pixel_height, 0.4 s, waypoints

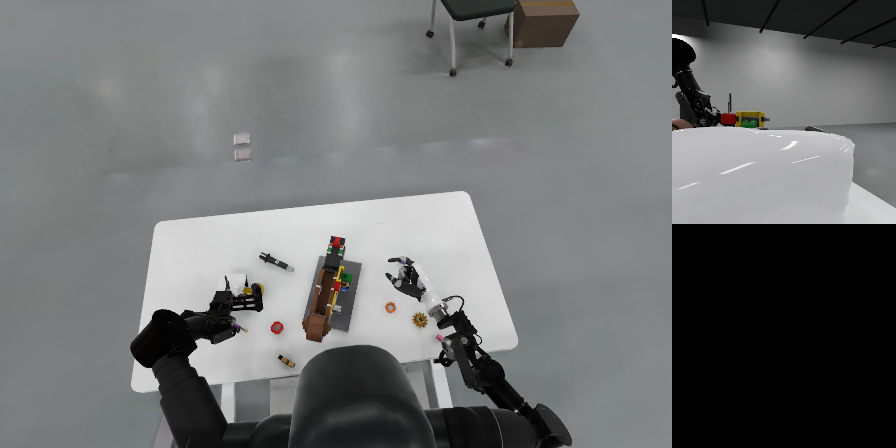R 125 964 411, -92 -27 26, 28 -1 96, 33, tips -58 131 185, -66 181 196, -55 135 143, -77 133 138, -98 136 136. L -329 1219 444, 10 99 0, 8 -1 100, 26, tips 25 135 191, 31 179 202, 30 137 150, 52 135 148, 72 138 148. Camera 1229, -2 87 50, 100 2 0

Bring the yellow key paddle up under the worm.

R389268266500500500504t500500500i500499500 L246291010499500499474t499502499i499494499
